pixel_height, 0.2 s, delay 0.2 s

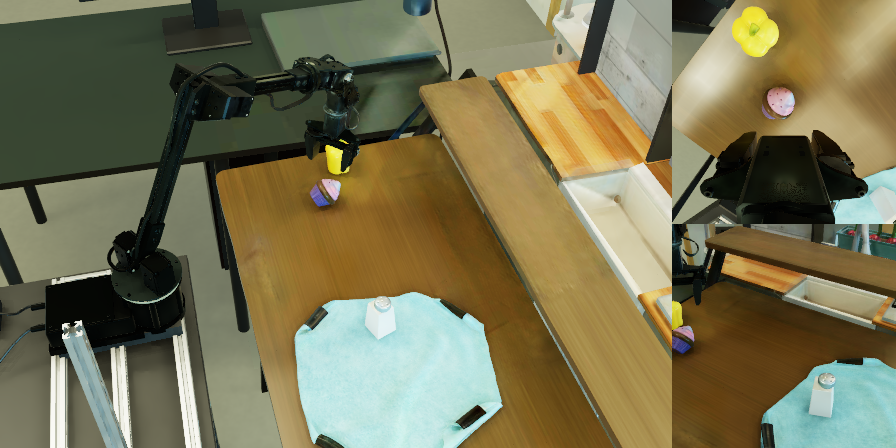R -12 914 1042, -10 99 -8, 88 5 -47, 55. Camera 1030, 0 72 70, 100 0 0

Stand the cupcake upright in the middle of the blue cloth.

R329159108494534504501
